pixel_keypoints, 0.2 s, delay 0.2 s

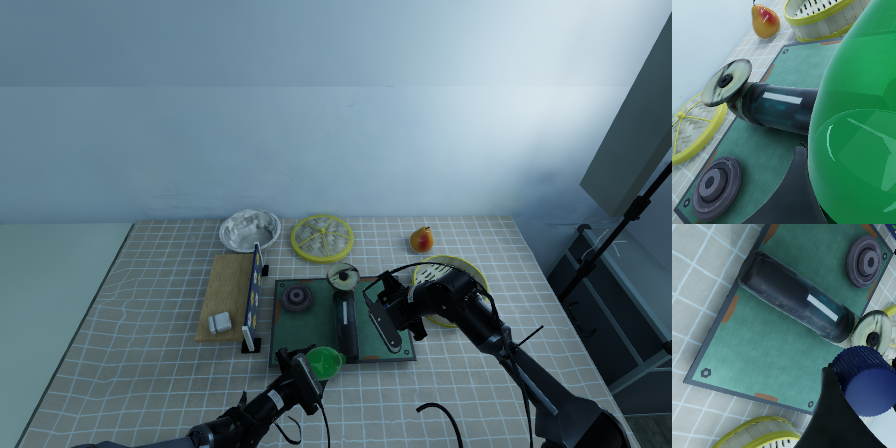R 101 183 752, -37 34 87, -51 -85 11, 32. L -41 311 796, 58 -24 78, 49 87 -10, 64. Camera 925, 1 -71 -71

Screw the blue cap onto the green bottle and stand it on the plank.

R583656407545670415539659405 L445753494487715495477689489
